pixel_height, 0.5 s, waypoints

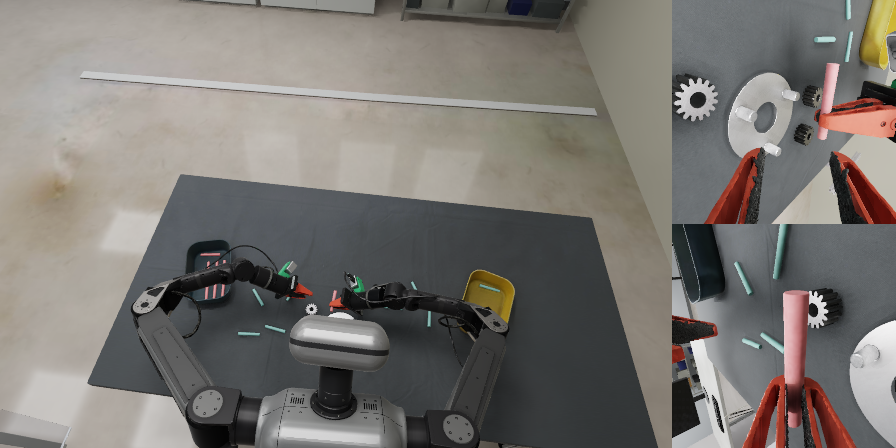R 18 1239 510, -77 63 14, 62 78 -12, 8. L -76 1213 533, 79 61 -7, 61 -79 -7, 36. Camera 1363, 2 83 56, 100 -2 0

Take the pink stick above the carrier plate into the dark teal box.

R326312126502493507492 L324303126499501496500
